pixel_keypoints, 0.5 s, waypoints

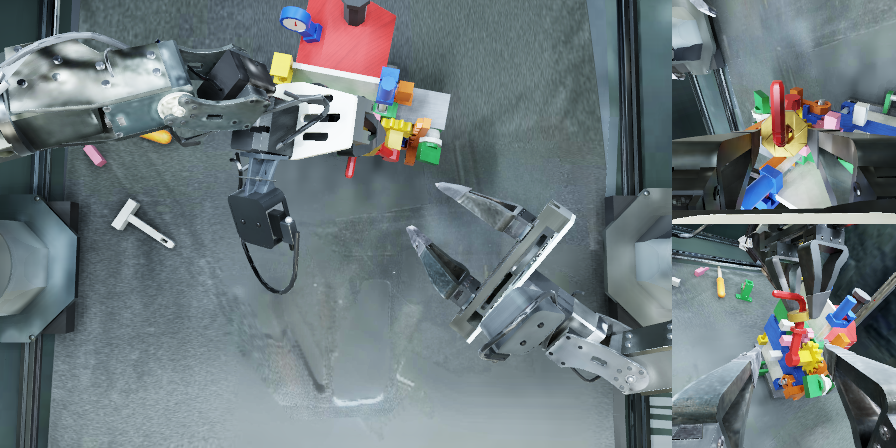R 95 -11 486, -76 -60 26, 48 -78 -41, 48. L 27 -91 509, 64 7 77, -76 -13 64, 34. Camera 719, -1 -8 -100

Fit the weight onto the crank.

R699599499575526501615440498 L450334538511377529548376537
